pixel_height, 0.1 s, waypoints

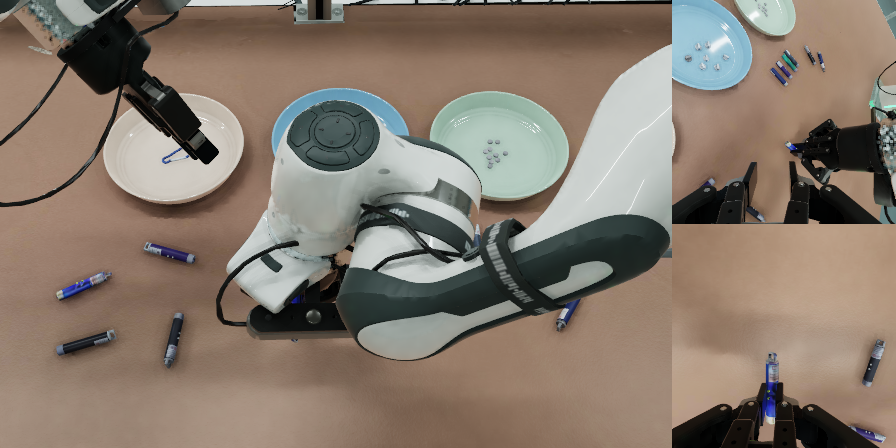R -44 784 407, -13 99 8, -99 -12 -9, 13. L -146 641 526, 58 77 -27, 47 -59 -66, 35. Camera 854, 1 83 55, 100 -1 0

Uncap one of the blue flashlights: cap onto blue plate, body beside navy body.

R296301086494546514488 L200150213499499500501
